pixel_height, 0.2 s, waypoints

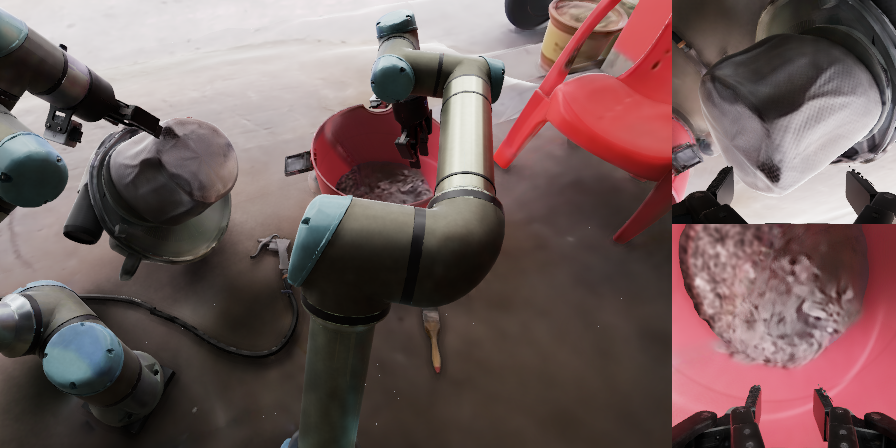R 197 720 712, 28 94 -17, 51 1 86, 44. L -371 548 621, 17 88 45, -94 0 35, 87. Camera 975, 0 81 59, 100 0 0

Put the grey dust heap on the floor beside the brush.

R418185179495499492501
